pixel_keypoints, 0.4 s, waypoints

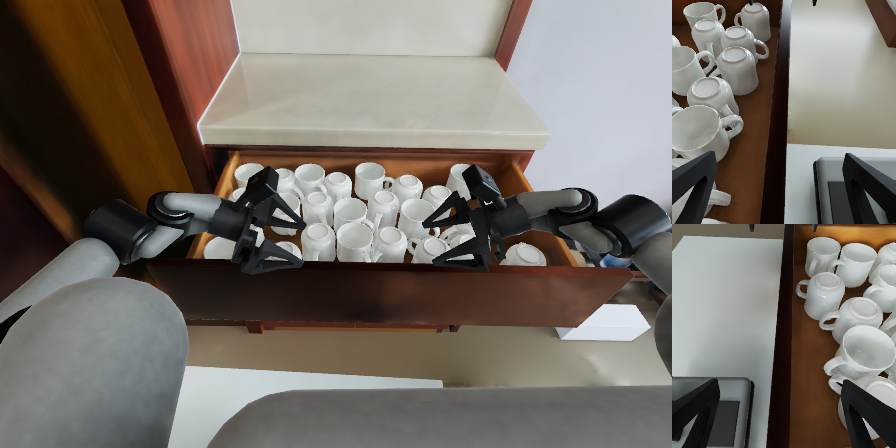R 161 28 542, -88 34 33, -1 -72 70, 78. L -63 30 538, 88 32 35, 1 72 -69, 78. Base. Camera 620, 1 -70 -72

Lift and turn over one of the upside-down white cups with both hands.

R675489501605559503592496497 L388491501459562503464497497 B520500500
